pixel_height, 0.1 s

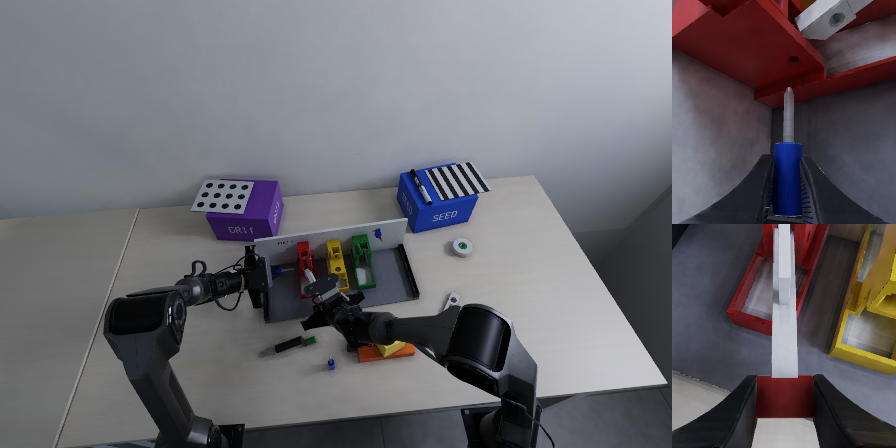R -53 818 380, -31 76 57, 88 1 47, 31. L -200 821 477, 56 62 55, 12 60 -79, 16. Camera 874, -2 79 62, 100 3 0

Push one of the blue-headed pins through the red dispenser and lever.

R323304054500508500474 L273272053500500500484
